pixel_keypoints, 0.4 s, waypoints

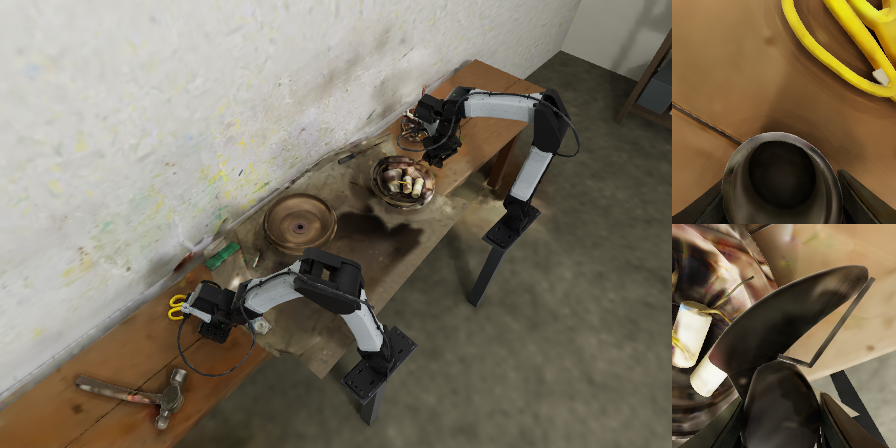R 310 -198 1475, -4 52 86, 92 -31 23, 36. L -328 268 1238, -53 38 76, 27 -77 58, 50. Camera 1182, 0 -60 -80

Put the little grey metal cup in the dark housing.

R586389469573420482589423469 L390636499378637495369666501
